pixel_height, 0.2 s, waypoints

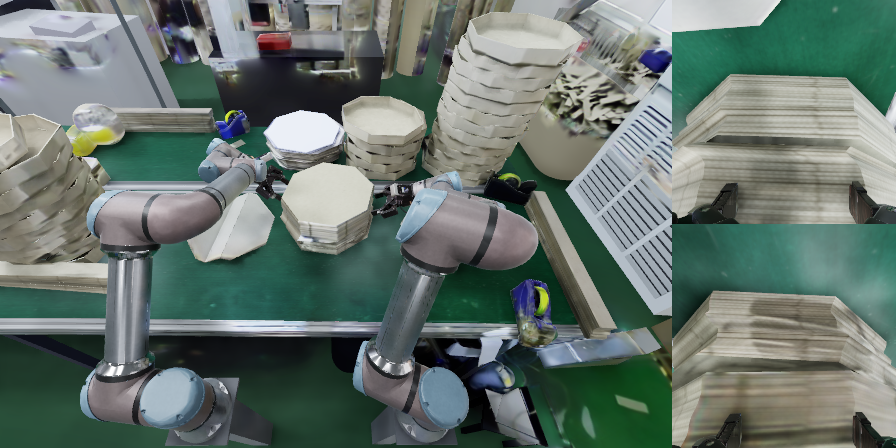R 153 826 775, -82 54 18, -21 -1 -98, 88. L -194 830 850, 82 55 -18, 21 1 98, 88. Camera 970, 1 77 63, 100 -1 0

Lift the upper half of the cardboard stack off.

R374204162501500500500 L286191157500501500500
